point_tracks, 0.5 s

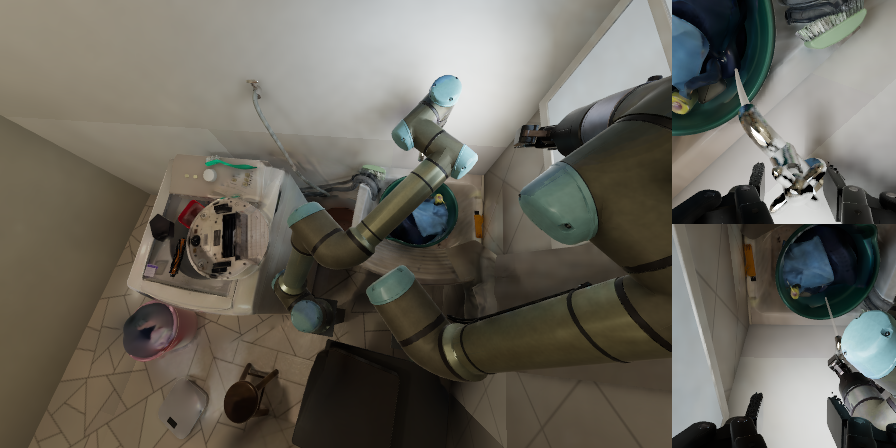R 389 -157 466, 22 -20 95, -97 -13 20, 50. L 335 -321 912, 19 4 98, -62 -77 15, 47. Camera 1375, -15 -34 -93
0: (585.7, 132.8, 0.352)
1: (559.0, 143.5, 0.460)
2: (517.6, 141.4, 0.473)
10: (431.3, 124.5, 0.794)
11: (419.1, 132.2, 0.917)
12: (431.1, 145.0, 0.907)

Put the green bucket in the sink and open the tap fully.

0: (585.6, 132.9, 0.352)
1: (559.1, 143.6, 0.460)
2: (517.5, 141.4, 0.473)
10: (430.9, 124.4, 0.794)
11: (415.7, 139.9, 0.918)
12: (434.4, 137.2, 0.905)
